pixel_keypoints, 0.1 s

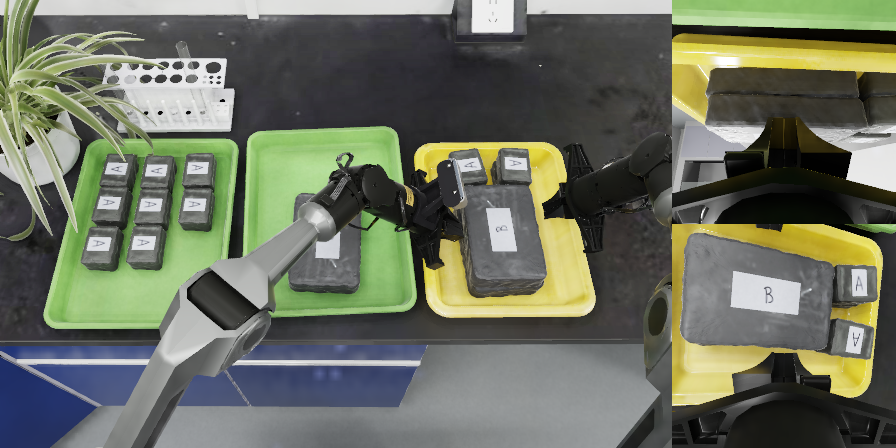R 345 -23 908, -28 24 93, -9 -97 22, 0. L 188 10 915, 72 28 64, -8 -88 47, 0. Camera 896, -1 -48 -88

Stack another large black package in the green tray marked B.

R771457507715500504713482505 L569477500615502500617518500
